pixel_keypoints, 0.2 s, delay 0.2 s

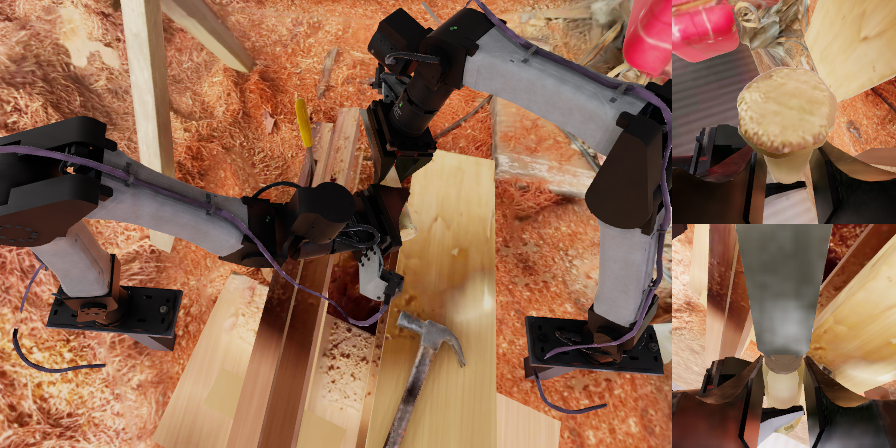R 82 -77 744, -33 49 81, 92 -1 39, 30. L 97 -34 722, 87 -13 47, -37 48 80, 30. Camera 781, 1 -44 -90

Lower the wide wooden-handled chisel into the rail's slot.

R587356500528428491573429508 L495479498559471481566461514
